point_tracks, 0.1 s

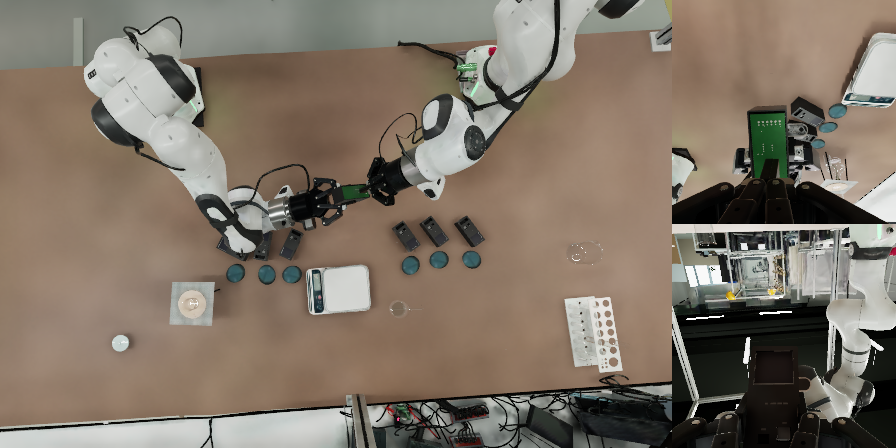R 37 -81 1274, 94 -24 -26, -22 -97 10, 41. L 76 -90 1225, -60 22 77, 21 97 -12, 0. Camera 1525, 0 -11 -99
0: (309.2, 205.2, 1.306)
1: (352.3, 205.1, 1.271)
2: (347.2, 183.4, 1.277)
10: (397.2, 175.7, 1.133)
11: (365.9, 193.3, 1.224)
12: (364.2, 186.0, 1.227)

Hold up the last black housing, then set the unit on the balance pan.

0: (309.3, 205.3, 1.306)
1: (350.7, 198.0, 1.273)
2: (349.0, 190.5, 1.275)
10: (399.0, 173.9, 1.133)
11: (367.8, 191.1, 1.225)
12: (366.1, 183.8, 1.227)
